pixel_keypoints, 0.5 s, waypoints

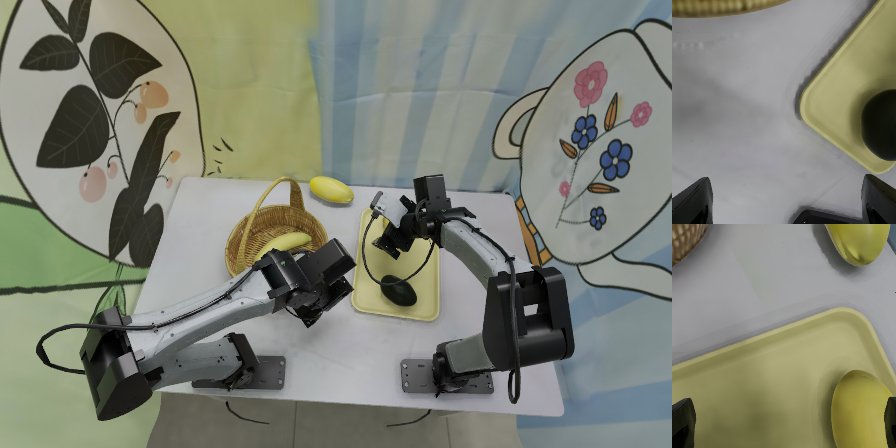R 122 11 898, -48 6 87, 49 -81 33, 94. L -13 162 774, 28 33 90, 77 -64 0, 72. Camera 877, 2 -51 -86

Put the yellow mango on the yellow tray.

R548434599504467570527421585 L473602498508596498477633498
